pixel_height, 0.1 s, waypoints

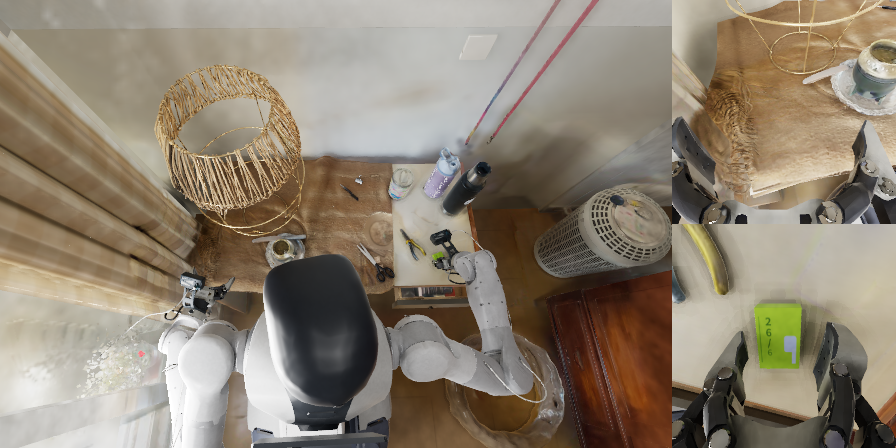R 425 1253 324, -12 94 32, 93 0 36, 63. L -386 1105 245, 22 27 94, 97 3 -23, 126. Camera 1268, 1 94 35, 100 -1 0

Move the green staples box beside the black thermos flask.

R442260016500500500458
